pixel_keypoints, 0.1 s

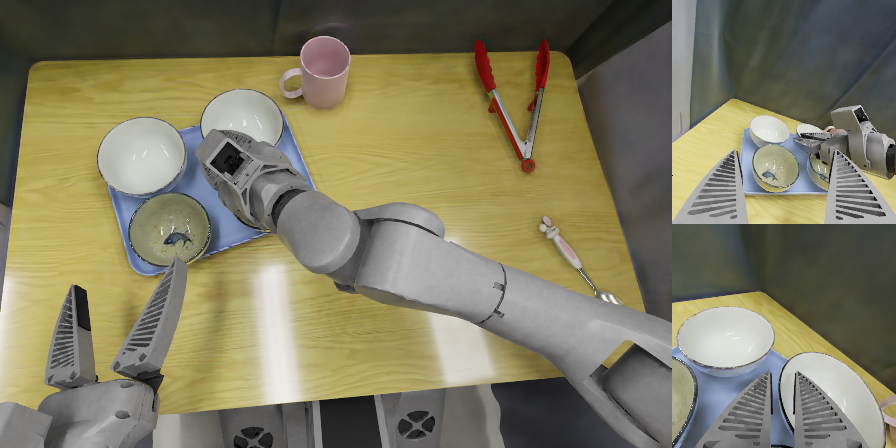R -191 -120 631, -58 -43 69, 62 -79 3, 29. L -230 64 446, -9 -78 62, 95 -26 -19, 119. Camera 640, 7 -29 -96

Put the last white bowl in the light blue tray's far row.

R412426502370406502390366502 L263756500346565501243606499
